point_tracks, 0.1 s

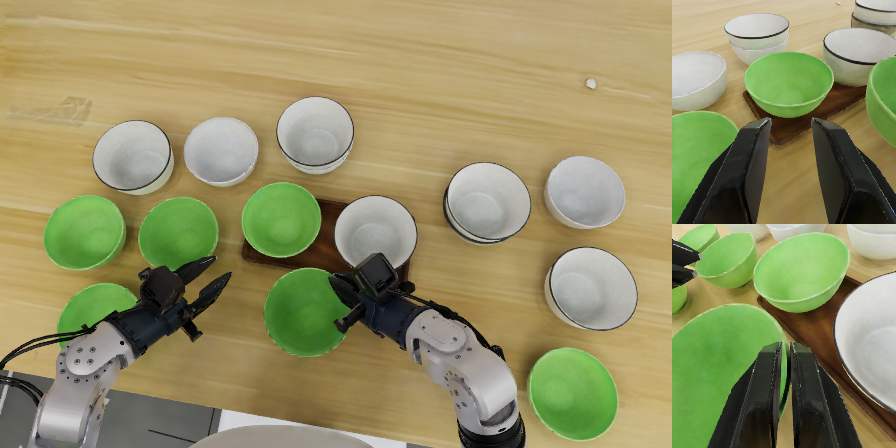R 2 72 608, -65 -33 68, 73 -52 45, 5. L -152 58 605, 64 -53 56, 73 64 -22, 25. Camera 693, 0 -32 -95
0: (408.2, 324.9, 0.526)
1: (330.1, 285.7, 0.602)
2: (344.3, 274.5, 0.613)
10: (135.0, 331.7, 0.538)
11: (229.2, 281.6, 0.600)
12: (205.3, 258.1, 0.610)

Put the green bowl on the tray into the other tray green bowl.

0: (410.5, 324.9, 0.522)
1: (332.9, 284.2, 0.599)
2: (344.3, 275.2, 0.608)
10: (134.9, 331.7, 0.538)
11: (228.9, 281.4, 0.600)
12: (205.4, 258.3, 0.610)
